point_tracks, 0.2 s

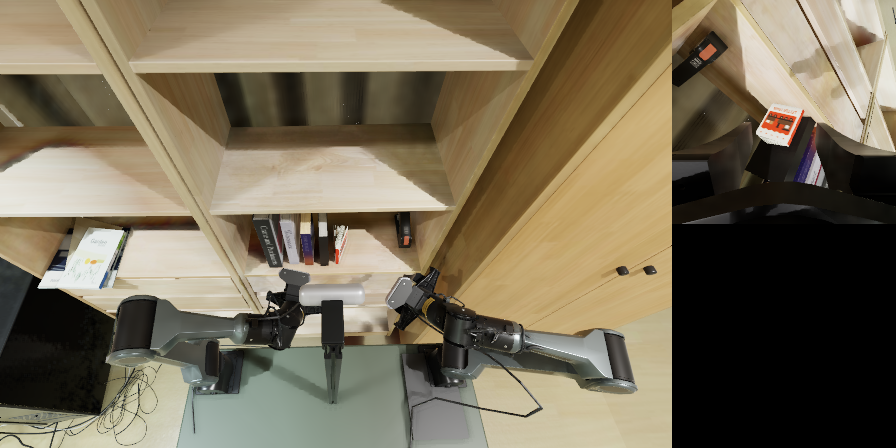R 169 166 807, -31 -13 94, -56 83 -7, 55. L -85 186 857, 12 -14 98, -98 -19 9, 37. Camera 917, 1 -56 -83
0: (429.5, 306.3, 0.694)
1: (409.9, 276.3, 0.810)
2: (393.9, 300.8, 0.805)
10: (293.9, 310.1, 0.739)
11: (294.7, 290.0, 0.859)
12: (314.9, 294.3, 0.854)

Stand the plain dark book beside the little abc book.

0: (429.5, 306.4, 0.694)
1: (409.9, 276.3, 0.810)
2: (393.9, 300.9, 0.805)
10: (294.9, 311.9, 0.741)
11: (295.9, 292.3, 0.862)
12: (316.0, 297.1, 0.856)
